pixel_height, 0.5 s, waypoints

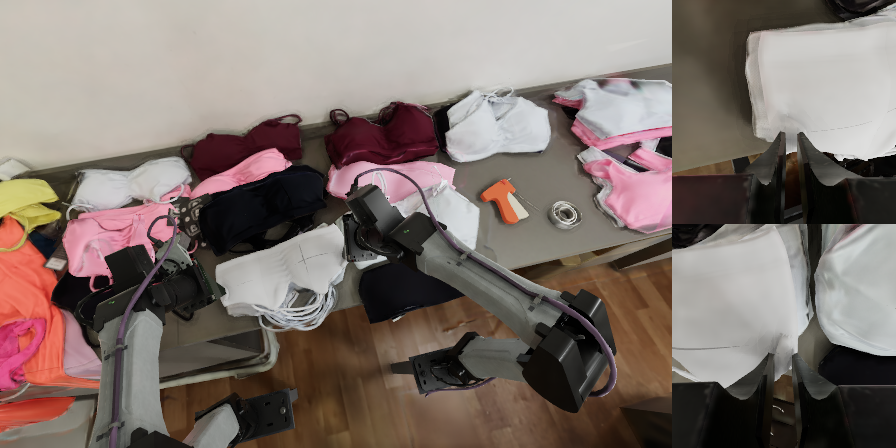R 29 681 249, -41 84 35, 91 34 25, 14. L -266 699 163, 23 83 50, 88 -39 25, 9. Camera 802, 0 90 43, 100 0 0

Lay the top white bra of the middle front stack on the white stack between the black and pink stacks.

R349252125500499500486 L216288112503500503491
